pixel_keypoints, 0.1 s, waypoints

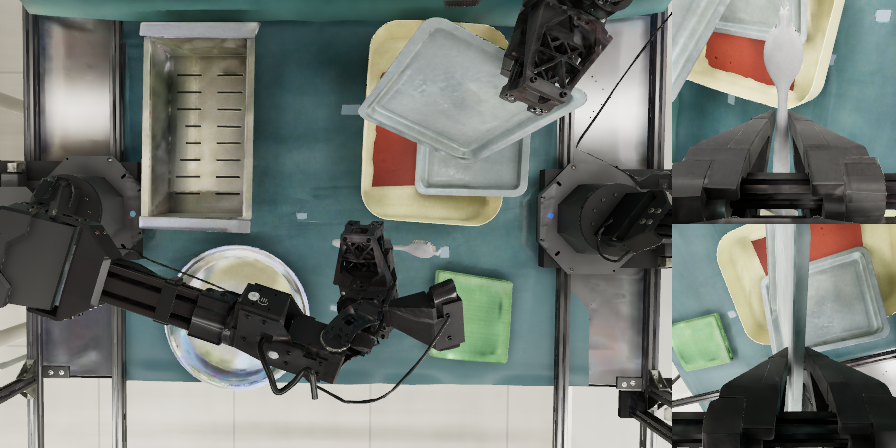R 179 -173 464, -22 4 98, 35 -93 12, 10. L 69 33 607, 36 -47 80, 16 88 45, 6. Camera 859, -1 2 -100

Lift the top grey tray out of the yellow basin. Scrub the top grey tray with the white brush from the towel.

R776146520675257511679232510 L532644566547587570551570576
